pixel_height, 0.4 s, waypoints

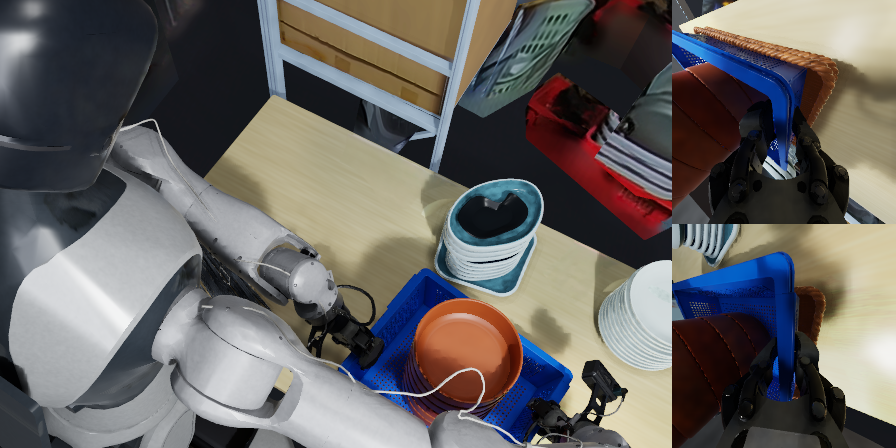R 354 1181 274, -17 80 57, 65 53 -55, 18. L 59 1180 371, 52 80 -29, -62 60 51, 20. Camera 1277, 0 88 48, 100 0 0

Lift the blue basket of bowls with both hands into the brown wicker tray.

R538410102500500500528 L365352103500500500527
